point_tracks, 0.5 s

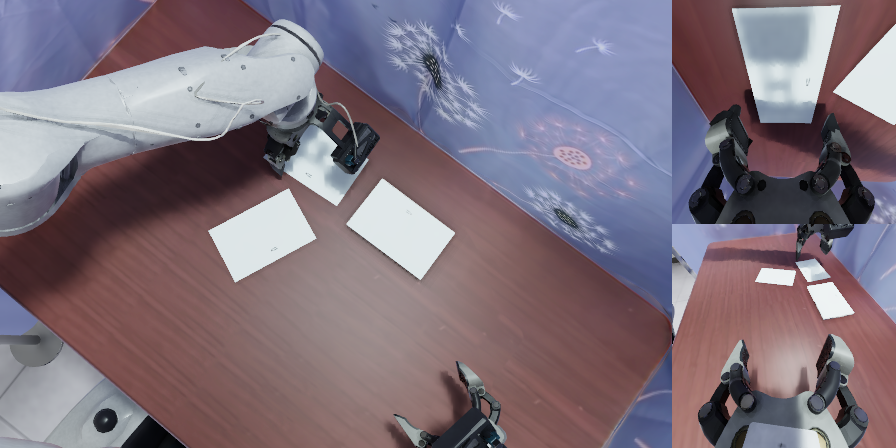R 120 219 826, -60 -65 47, 77 -62 14, 100. L -58 -127 966, 5 20 98, -56 82 -14, 99. Camera 956, 1 -19 -98
0: (491.3, 463.7, 0.769)
1: (392.0, 418.9, 0.818)
2: (460.1, 359.6, 0.834)
10: (289.0, 112.5, 0.848)
11: (276.9, 172.9, 0.957)
12: (320.3, 111.3, 0.974)

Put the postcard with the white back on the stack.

0: (491.4, 463.7, 0.769)
1: (392.0, 418.8, 0.818)
2: (460.1, 359.5, 0.834)
10: (286.0, 112.3, 0.860)
11: (273.8, 172.9, 0.968)
12: (316.7, 112.0, 0.986)
